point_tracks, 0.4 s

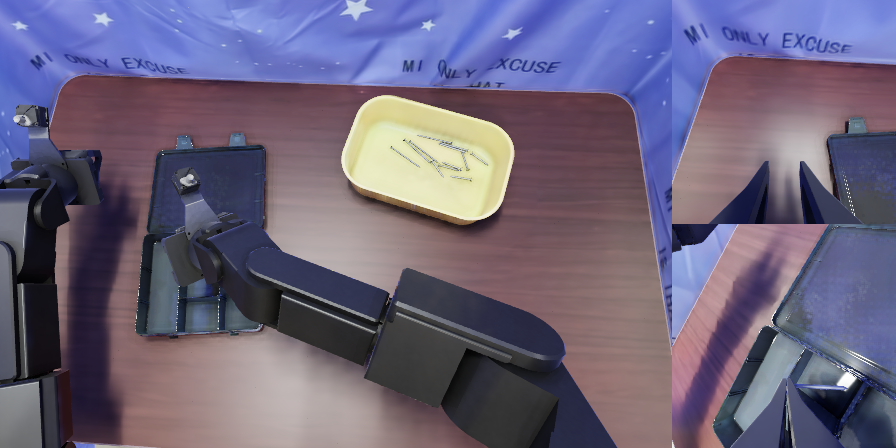R -216 29 679, -61 -3 80, 75 -34 56, 0. L -368 -99 702, 2 -51 86, 100 -1 -2, 23. Camera 723, -4 -31 -95
0: (219.5, 250.5, 0.583)
1: (178.6, 247.0, 0.673)
2: (191.7, 241.8, 0.684)
10: (43.5, 193.9, 0.599)
11: (102.2, 157.0, 0.701)
12: (73.6, 157.4, 0.703)

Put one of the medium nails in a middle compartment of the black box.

0: (221.1, 255.9, 0.601)
1: (181.5, 251.7, 0.691)
2: (194.1, 246.6, 0.702)
10: (43.8, 194.0, 0.599)
11: (102.4, 157.0, 0.701)
12: (73.6, 157.4, 0.702)
